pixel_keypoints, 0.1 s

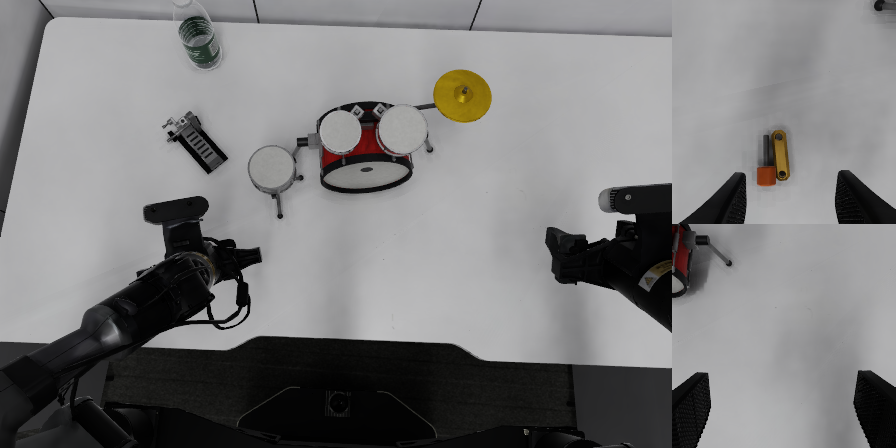R 291 13 609, -7 -33 94, 99 -9 5, 76. L -188 51 785, -8 -8 99, 98 -19 6, 45. Camera 864, 0 -27 -96

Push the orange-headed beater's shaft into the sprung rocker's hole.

R818584500713523500790511499 L353583508390558507350571507
